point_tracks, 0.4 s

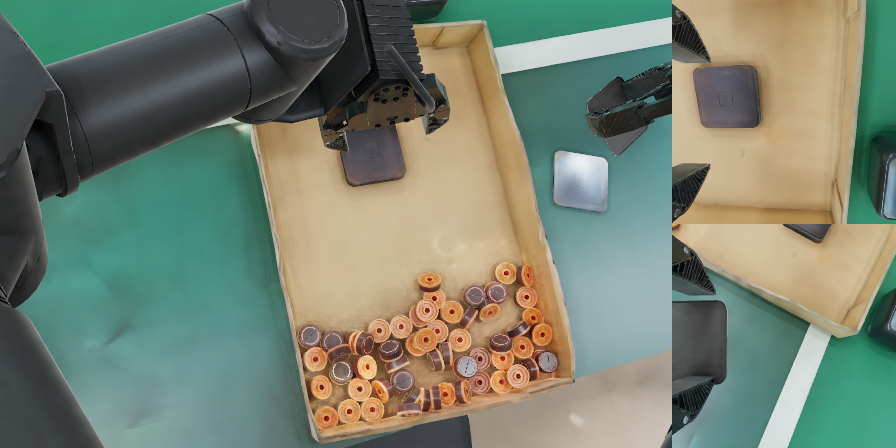R 321 -138 878, -47 11 88, 71 -55 45, 74. L 55 -102 850, 9 19 98, 98 -20 -5, 88. Camera 859, 18 -22 -96
0: (704.7, 76.0, 0.772)
1: (589.8, 125.2, 0.857)
2: (633.5, 86.5, 0.898)
10: (382.0, 95.4, 0.732)
11: (432.3, 123.2, 0.847)
12: (337.9, 143.3, 0.852)

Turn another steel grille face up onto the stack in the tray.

0: (704.0, 92.0, 0.747)
1: (577.5, 129.1, 0.815)
2: (605.7, 86.4, 0.857)
10: (338.6, 95.4, 0.698)
11: (427.7, 116.3, 0.791)
12: (332.9, 143.7, 0.826)
